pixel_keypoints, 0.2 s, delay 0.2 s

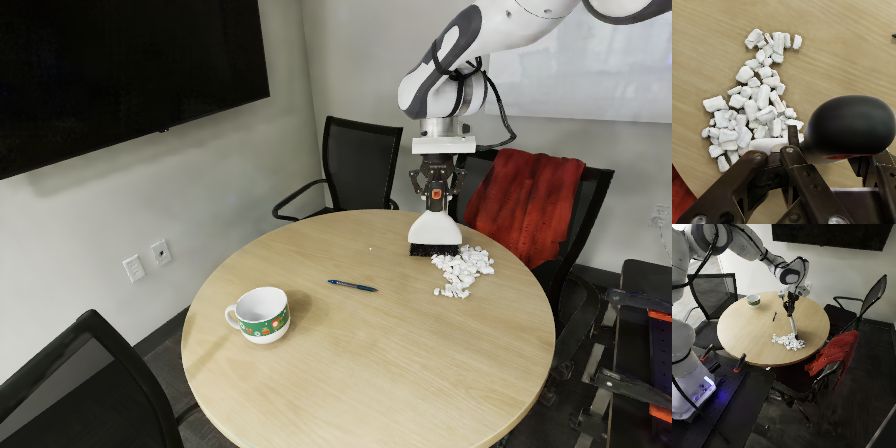R 255 -47 940, 6 95 31, -97 -2 24, 39. Camera 640, -10 -87 -49

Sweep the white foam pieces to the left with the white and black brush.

R605417422608491431599491422
